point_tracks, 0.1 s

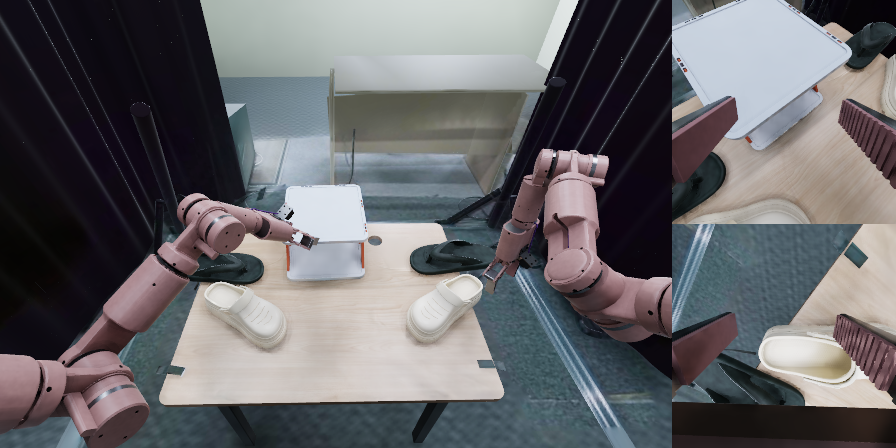R 410 148 800, 6 79 60, -81 39 -43, 81. L -81 24 808, 44 14 89, 79 41 -46, 81. Base. Camera 789, 0 -74 -68
0: (512.8, 247.3, 0.728)
1: (511.3, 274.0, 0.822)
2: (487.5, 293.1, 0.778)
10: (274.8, 227.6, 0.701)
11: (319.2, 242.5, 0.784)
12: (289.3, 225.4, 0.831)
base: (0.000, 0.000, 0.000)

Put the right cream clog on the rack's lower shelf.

0: (512.9, 247.4, 0.728)
1: (511.4, 274.1, 0.822)
2: (487.6, 293.2, 0.778)
10: (274.7, 227.5, 0.701)
11: (319.1, 242.3, 0.784)
12: (289.2, 225.3, 0.831)
base: (0.010, 0.000, 0.001)
